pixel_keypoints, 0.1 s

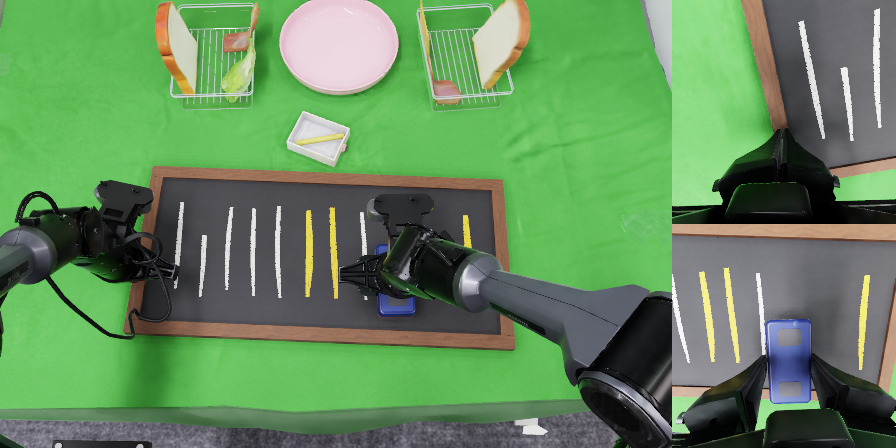R 84 75 852, -1 16 99, 100 -2 2, 52. L -292 65 885, 3 25 97, 97 21 -8, 0. Camera 871, 1 -39 -92

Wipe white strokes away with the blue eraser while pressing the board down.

R570569499548581500570580499 L270544504309572503296568503
